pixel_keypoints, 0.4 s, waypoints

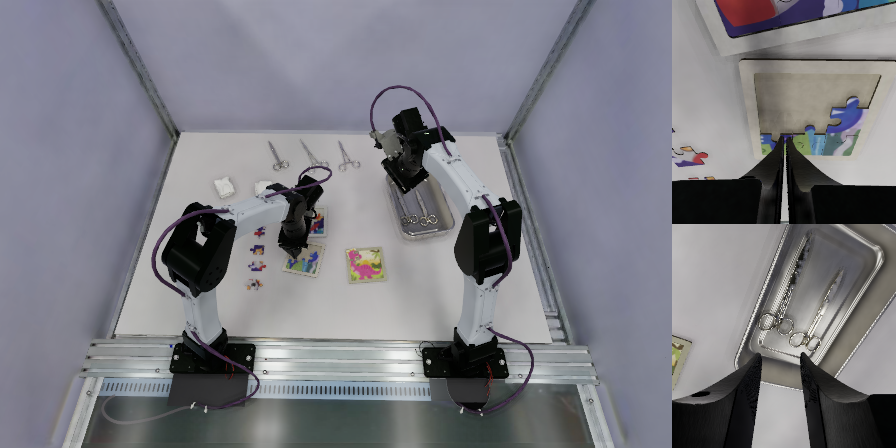R 191 -100 996, -9 16 98, 80 -58 17, 30. L -112 81 1020, 2 40 92, 98 18 -10, 0. Camera 942, 0 -52 -86

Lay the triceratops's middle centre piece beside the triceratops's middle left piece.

R601421557578443551596438549 L456515496467539496460537497
